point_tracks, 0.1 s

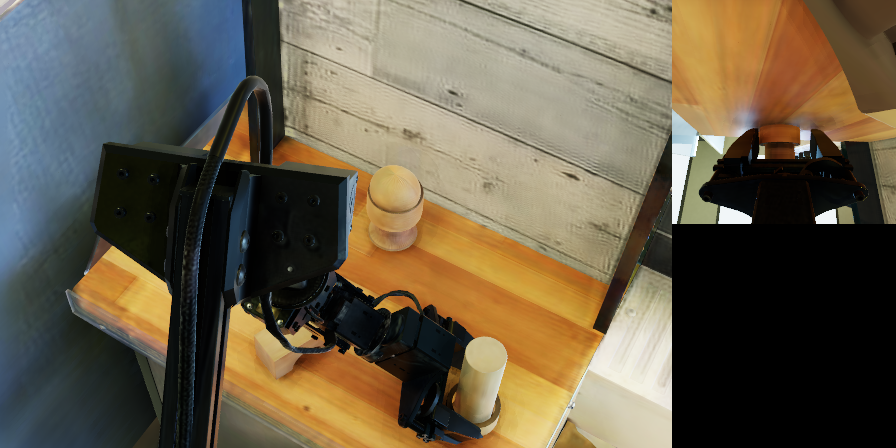R 99 130 733, 76 52 39, 24 -78 58, 53. Camera 681, 0 -60 -80
0: (347.5, 318.8, 0.687)
1: (459.8, 440.5, 0.712)
2: (475.7, 354.6, 0.755)

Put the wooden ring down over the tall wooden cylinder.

0: (348.8, 320.0, 0.687)
1: (459.2, 445.4, 0.710)
2: (476.8, 356.6, 0.755)
